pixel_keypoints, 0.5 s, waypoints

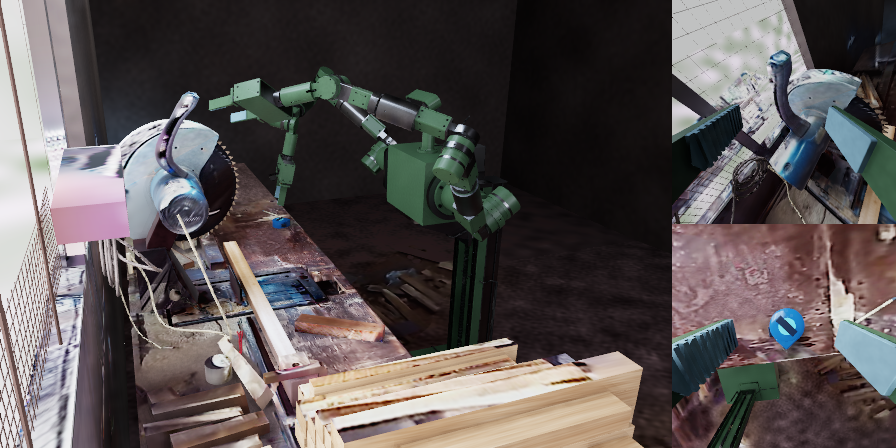R -212 -97 2222, -21 93 29, -20 -34 92, 86. L -275 -280 1468, -90 11 42, 43 19 88, 82. Base. Head 0 28. Camera 787, 0 -94 -34

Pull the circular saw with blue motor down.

R450416500446468500442455500 L399306524374332524345308521 B500500500 E500499
